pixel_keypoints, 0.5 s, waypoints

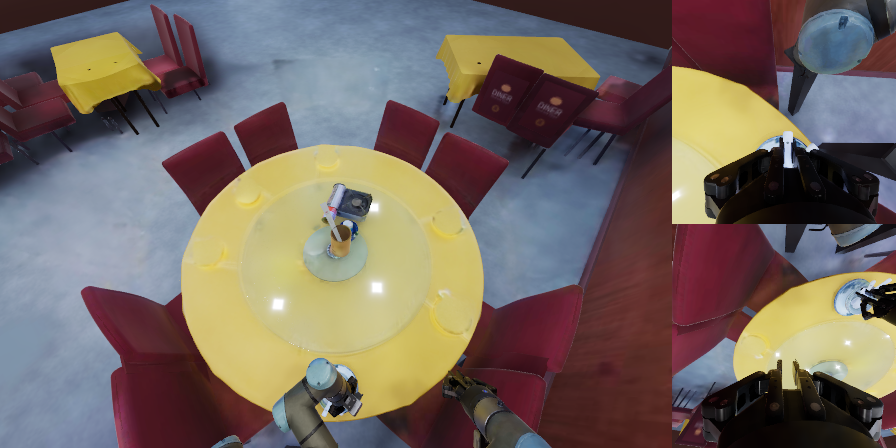R 328 419 704, 2 10 99, -100 -4 2, 19. L 46 620 894, 29 71 64, -62 65 -43, 11. Camera 1224, 0 -55 -83

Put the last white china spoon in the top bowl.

R642765500627727500609726500 L503750506511769508515760503
